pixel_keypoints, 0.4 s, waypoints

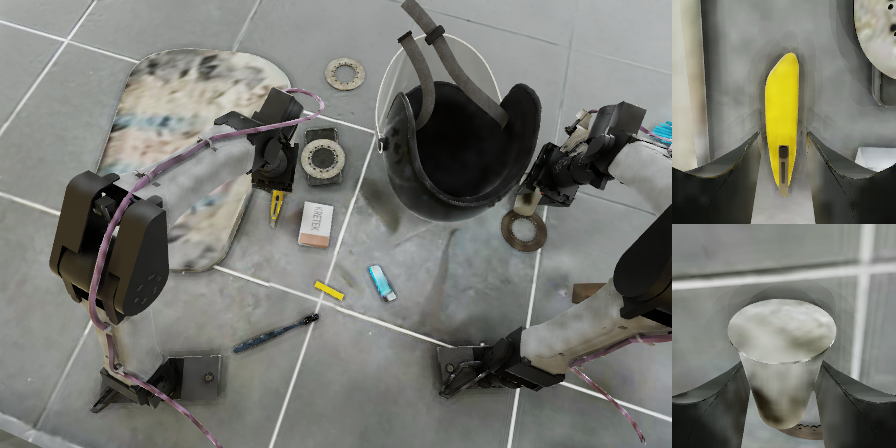R 423 -66 768, -3 1 100, 89 45 2, 44. L -125 -79 762, 2 4 100, 99 13 -3, 33. Camera 728, 2 -30 -95

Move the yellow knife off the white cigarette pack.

R748434411701440426711446425 L430430489456447490429441491
